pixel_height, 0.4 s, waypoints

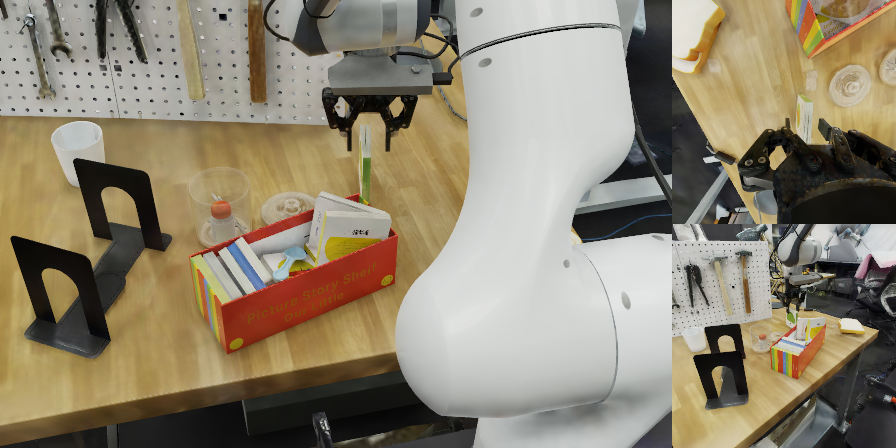R 51 774 1058, 1 100 -2, -100 1 0, 55. Camera 869, 0 66 75, 100 0 0

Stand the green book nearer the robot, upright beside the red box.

R366150081503500501501
